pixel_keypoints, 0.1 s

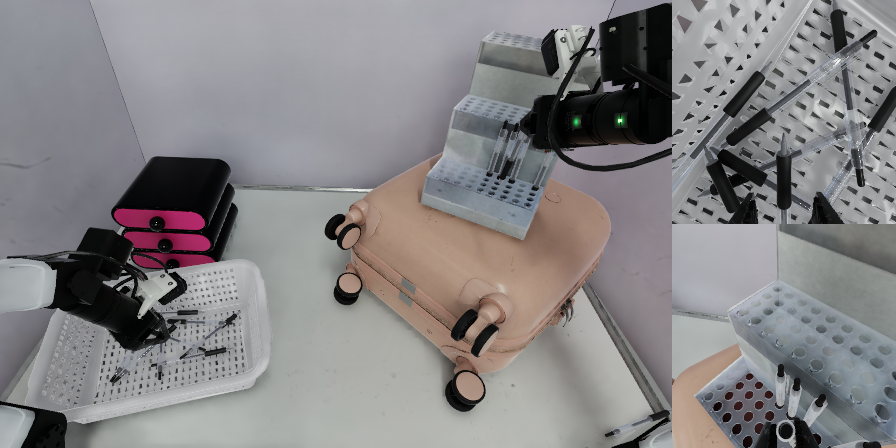R 284 -145 576, -17 -19 97, 98 -9 15, 9. L -325 196 724, 26 51 82, 74 44 -51, 30. Camera 685, 2 -76 -65

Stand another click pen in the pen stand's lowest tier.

R739370559675380551687378548 L282629516337672515321646517
